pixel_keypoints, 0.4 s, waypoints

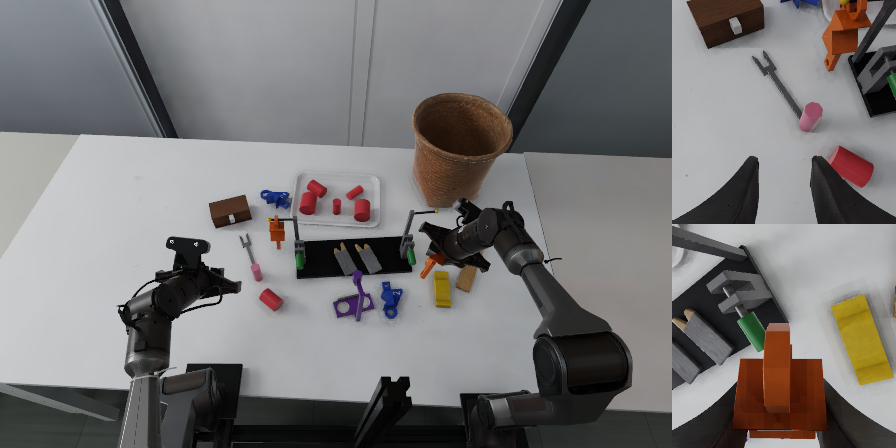R 234 70 897, -23 31 92, 84 55 3, 36. L -256 102 827, 12 -13 98, 99 13 -10, 32. Camera 937, 2 -56 -83

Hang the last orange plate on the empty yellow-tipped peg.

R636512552611525553619527552 L346595486387574490359568488
